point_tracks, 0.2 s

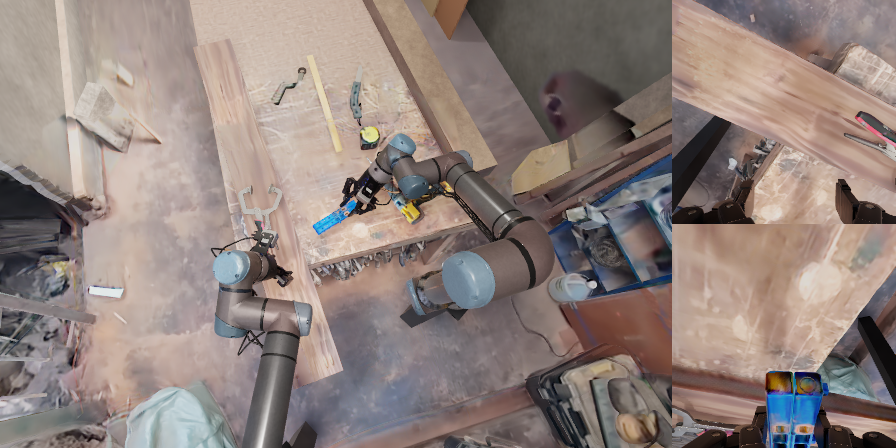R 39 -50 1316, -53 60 59, 56 78 -28, 40. L -166 125 1149, 23 9 97, -72 -66 23, 67. Camera 1397, 0 -35 -94
0: (367.9, 186.1, 1.245)
1: (342.4, 202.5, 1.325)
2: (352.4, 216.0, 1.308)
10: (263.9, 266.5, 1.033)
11: (270.7, 256.1, 1.159)
12: (290.5, 275.9, 1.139)

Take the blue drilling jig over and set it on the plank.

0: (399.8, 180.4, 1.259)
1: (373.6, 194.5, 1.342)
2: (375.3, 199.7, 1.335)
10: (243.8, 293.0, 0.992)
11: (253.2, 279.5, 1.119)
12: (273.3, 300.4, 1.098)
